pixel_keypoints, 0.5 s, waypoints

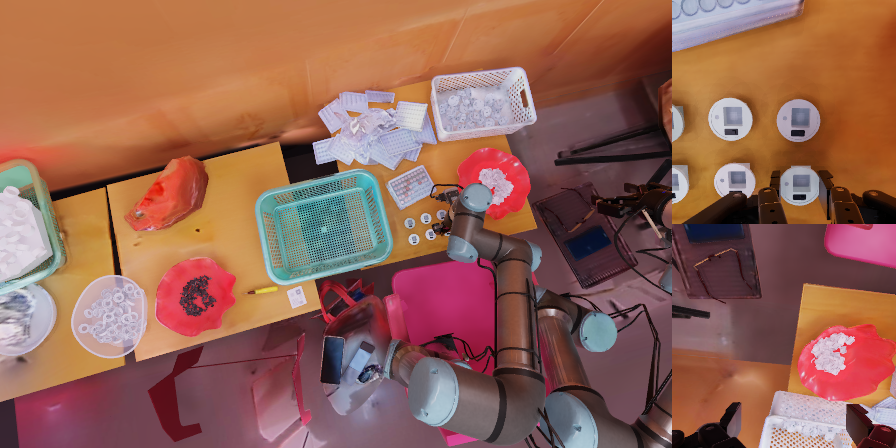R 691 -79 960, -16 -30 94, -94 33 -5, 87. L 366 22 1239, 5 30 95, 97 -25 3, 35. Camera 1249, 0 -16 -99

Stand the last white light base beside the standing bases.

R815472500790442500750465500 L620493502614509502608511503
